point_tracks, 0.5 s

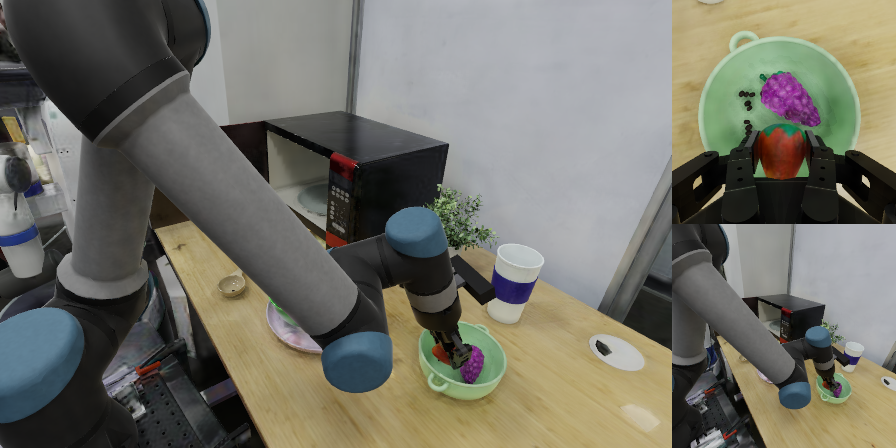R 199 224 672, 33 76 57, 34 47 -82, 38. Camera 589, 1 -87 -49
0: (436.5, 307.8, 0.604)
1: (439.3, 338.7, 0.696)
2: (458.3, 362.8, 0.649)

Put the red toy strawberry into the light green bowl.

0: (435.6, 319.3, 0.618)
1: (444.0, 355.9, 0.694)
2: (450.4, 364.3, 0.678)
